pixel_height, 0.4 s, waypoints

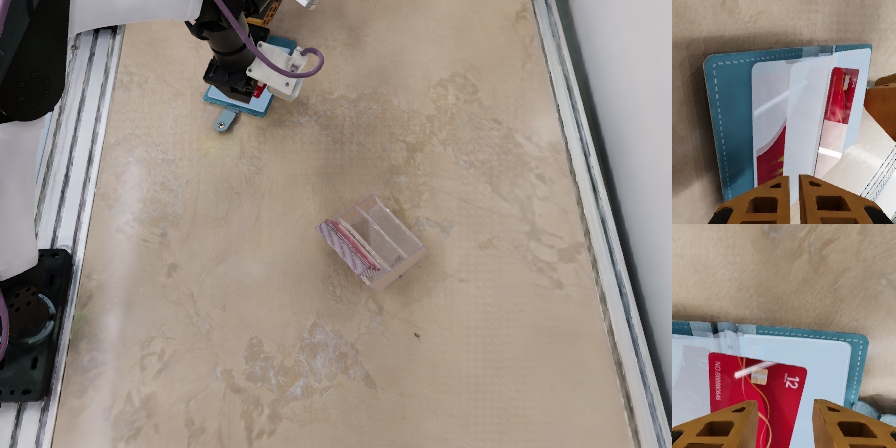R -129 718 599, 7 97 23, -33 24 -91, 25. L -126 712 704, -18 75 -64, -20 -66 -72, 0. Camera 753, 1 90 44, 100 -1 0

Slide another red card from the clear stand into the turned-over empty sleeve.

R249083035500500500501 L254031043499500500500
